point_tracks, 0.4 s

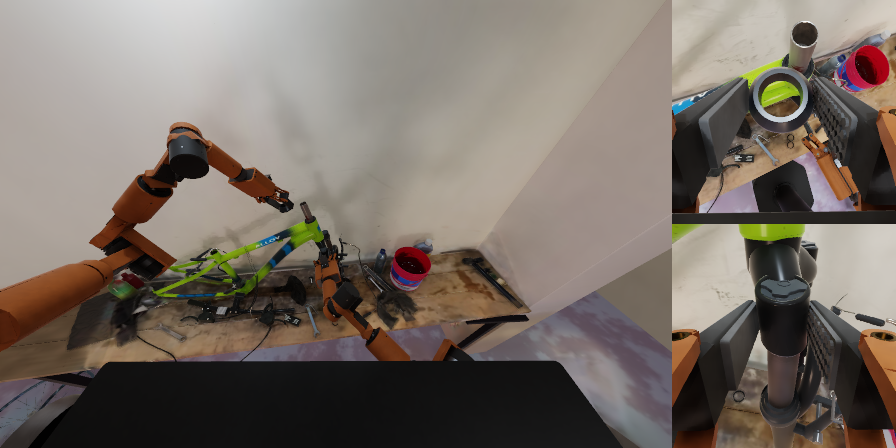R -48 128 815, -12 -34 93, 95 -32 0, 32. L -178 -64 648, 33 32 89, 94 -1 -35, 44. Base. Camera 1054, 1 -75 -66
0: (326.9, 269.2, 0.703)
1: (319.3, 255.4, 0.815)
2: (330.6, 251.5, 0.815)
10: (260.3, 188.7, 0.542)
11: (292.3, 205.1, 0.637)
12: (276.6, 205.9, 0.659)
base: (0.000, 0.000, 0.000)

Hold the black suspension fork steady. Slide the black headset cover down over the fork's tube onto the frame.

0: (326.8, 269.2, 0.703)
1: (320.2, 255.1, 0.815)
2: (329.6, 251.9, 0.814)
10: (273.9, 177.0, 0.576)
11: (301.0, 194.3, 0.673)
12: (288.4, 195.3, 0.692)
